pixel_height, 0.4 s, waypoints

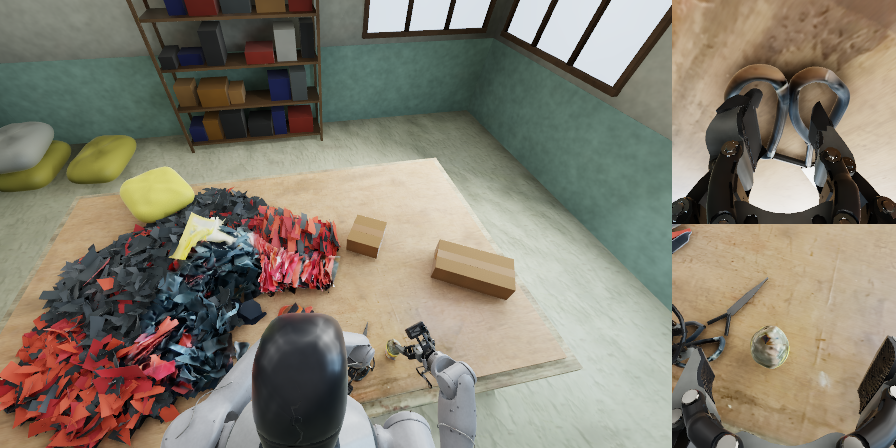R 292 1116 400, -38 57 73, 89 -1 46, 121. L 90 1303 337, 0 100 0, -79 0 62, 36. Camera 1324, 1 75 66, 100 -1 0

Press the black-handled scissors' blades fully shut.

R408338208 L350361094500500499499
